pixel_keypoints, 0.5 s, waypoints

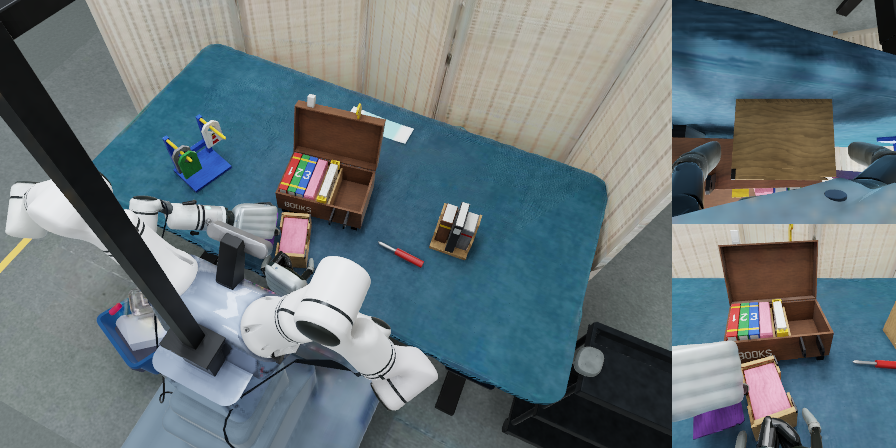R -117 91 1246, 8 -46 88, -100 -8 5, 96, tips -5 69 144, -12 153 152, -15 87 76, -34 78 72, -51 80 66. L -191 7 1256, -3 20 98, 99 11 1, 17, tips 1 95 119, 21 114 147, 21 87 84, 37 78 73, 54 80 67. Camera 1155, 1 -53 -85

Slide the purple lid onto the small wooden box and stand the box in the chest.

R447590506470551507439549505t500507497i499492501r500500500 L420489500430504500422503500t500500500i500500500r500500500
